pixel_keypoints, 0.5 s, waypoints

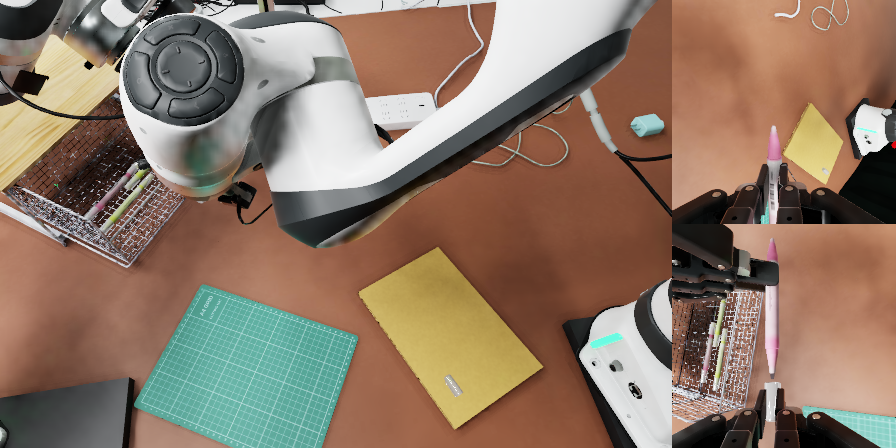R -180 -47 588, -26 12 96, 88 43 19, 12. L -154 -144 648, 69 54 48, 66 -20 -73, 12. Camera 716, -3 -53 -85

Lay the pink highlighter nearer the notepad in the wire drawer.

R374395524370426522383435518 L328273500402354506395362492
